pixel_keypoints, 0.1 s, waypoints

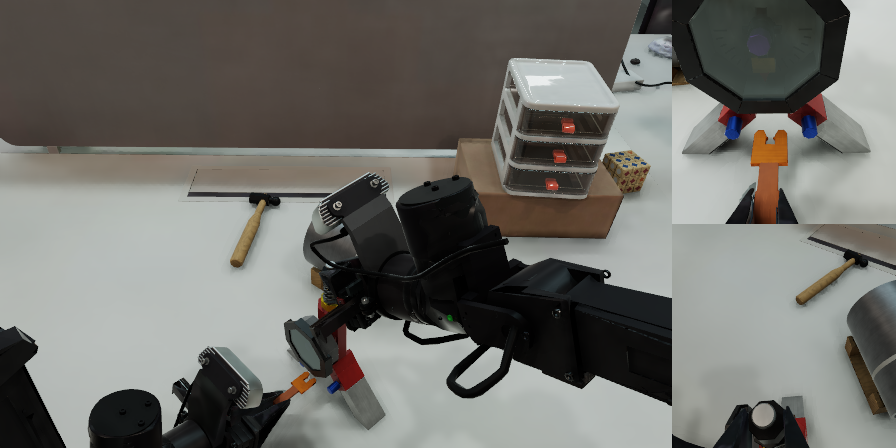R 0 52 574, -58 -3 82, 74 -44 51, 18. L -68 206 631, 71 -23 67, 68 47 -56, 12. Camera 606, 0 -77 -63

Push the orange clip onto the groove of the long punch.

R578594499493580508507567492 L354838508451768510440751500
